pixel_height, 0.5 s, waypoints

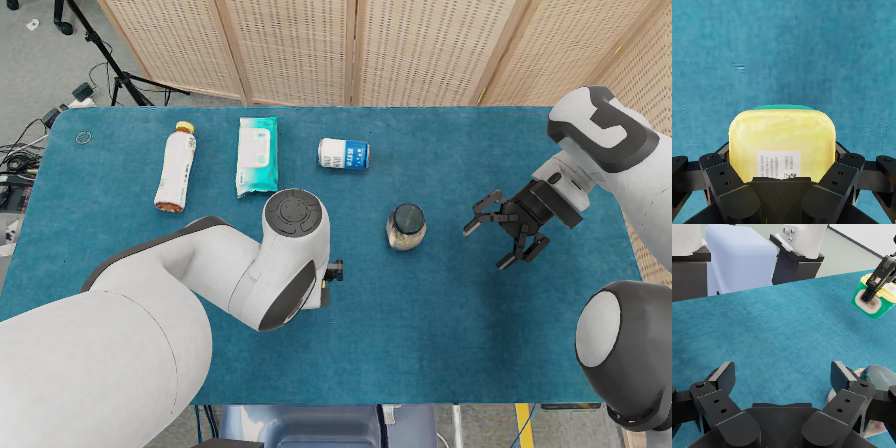R 287 751 240, -67 51 -54, -73 -30 62, 85. L -58 775 188, -2 100 -1, -100 -2 1, 66. Camera 876, 0 93 36, 100 0 0

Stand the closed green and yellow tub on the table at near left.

R466232099482527502500 L260313096500499498460
